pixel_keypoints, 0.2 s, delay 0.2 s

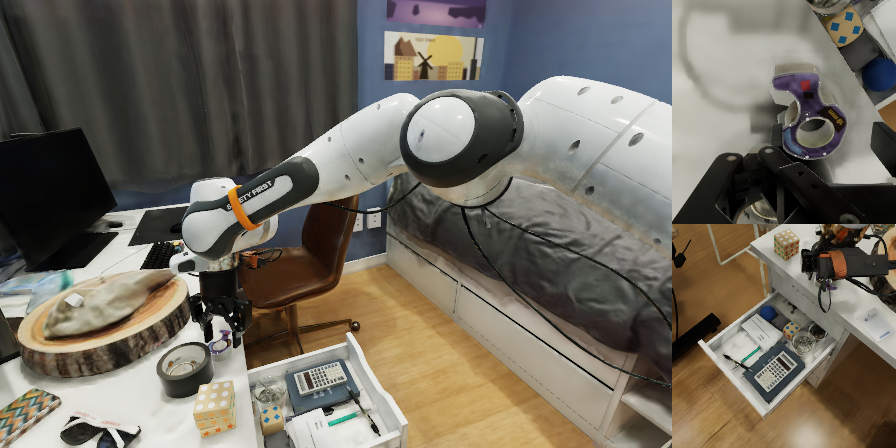R -245 253 705, 0 98 18, 95 6 -29, 67. Camera 526, -3 -93 -37

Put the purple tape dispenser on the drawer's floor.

R383604512368674516404686516
